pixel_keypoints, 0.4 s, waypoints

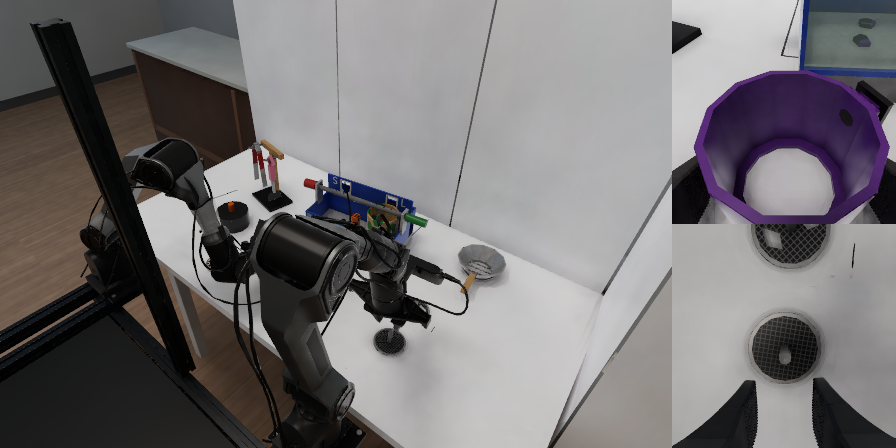R 107 189 840, 13 63 76, 83 35 -43, 33. L -130 65 1092, 42 -13 90, 88 29 -37, 90. Camera 764, 0 -78 -63

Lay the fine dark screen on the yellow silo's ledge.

R554597517542636513567656510 L420550485467546485428526488
